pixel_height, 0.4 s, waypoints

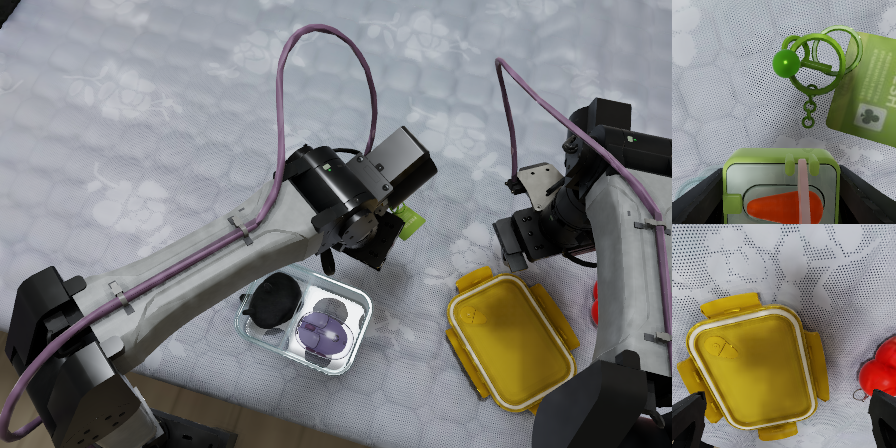R 277 658 233, 4 100 -1, 97 -4 24, 85. L 32 639 252, 13 96 26, 87 1 -50, 51. Camera 806, 0 92 38, 100 0 0

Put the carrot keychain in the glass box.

R538248153501499501501 L343265163505490495494
